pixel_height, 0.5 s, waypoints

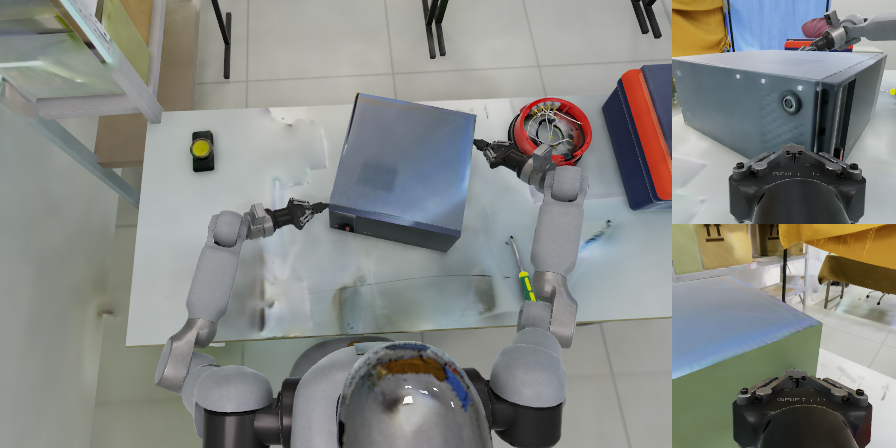R 385 1121 625, -60 42 68, 75 0 66, 0. L -32 1156 439, 88 30 36, 38 0 -92, 0. Camera 1228, -1 95 31, 100 1 0

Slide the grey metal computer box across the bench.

R470140111503496502500 L331206072500502498500
